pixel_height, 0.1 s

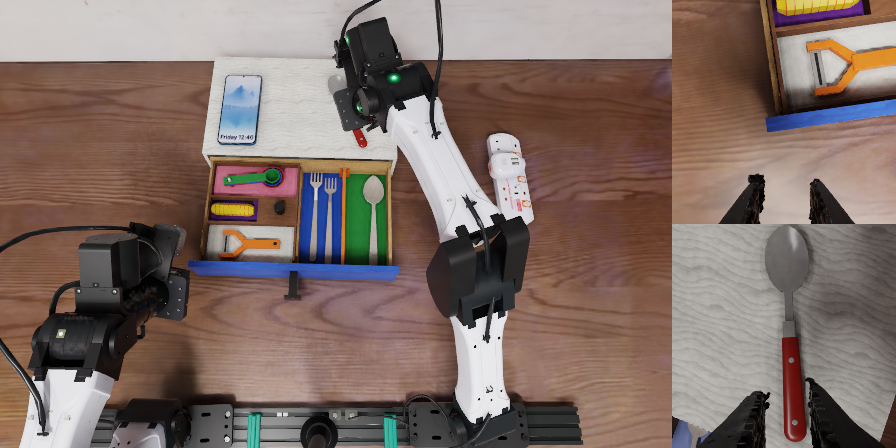R 41 700 461, -18 87 47, 93 0 36, 19. L -249 714 156, 9 87 48, 98 -1 -18, 21. Camera 866, 1 95 32, 100 -1 0

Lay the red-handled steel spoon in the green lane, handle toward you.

R357109160499500500501 L177276151500500500501
